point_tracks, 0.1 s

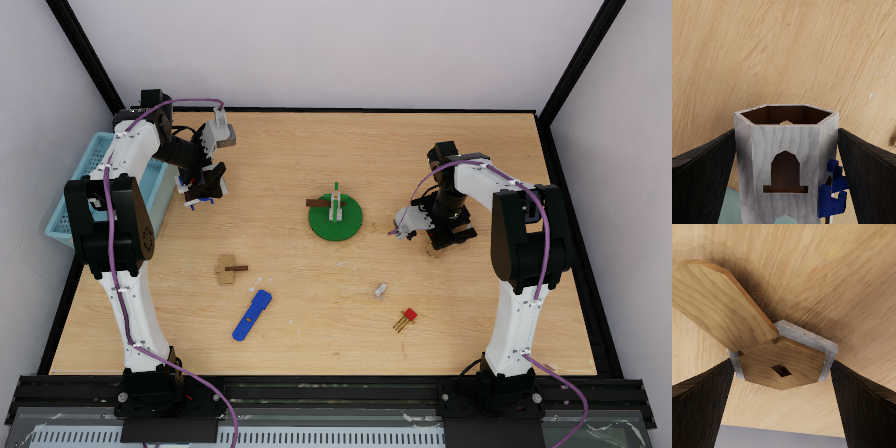R 270 8 1083, 0 49 87, -34 -82 46, 78. L -274 -102 1047, 59 19 79, 38 80 -47, 80. Camera 963, 1 -50 -87
0: (463.5, 199.8, 0.978)
1: (461.1, 244.8, 1.061)
2: (442.0, 210.4, 1.105)
10: (168.4, 163.2, 0.953)
11: (220.5, 195.8, 1.023)
12: (209.3, 162.5, 1.071)

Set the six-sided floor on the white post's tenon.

0: (462.2, 202.1, 0.985)
1: (455.4, 240.0, 1.075)
2: (443.7, 220.7, 1.101)
10: (171.4, 171.0, 0.982)
11: (218.6, 195.2, 1.065)
12: (211.6, 176.4, 1.092)
